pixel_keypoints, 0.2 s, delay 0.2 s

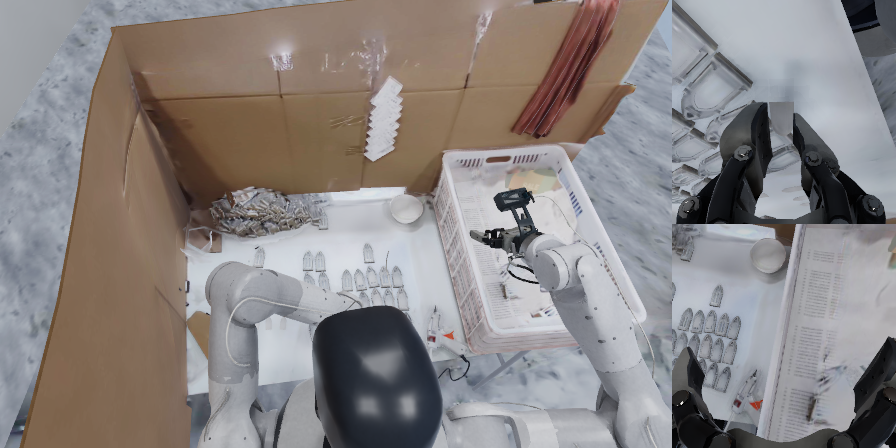R 389 7 989, -21 -31 93, 97 -21 15, 126. L 24 356 1181, 4 56 83, -43 76 -49, 16. Camera 1214, -1 -56 -83

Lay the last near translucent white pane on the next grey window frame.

L516629506519654511519644505
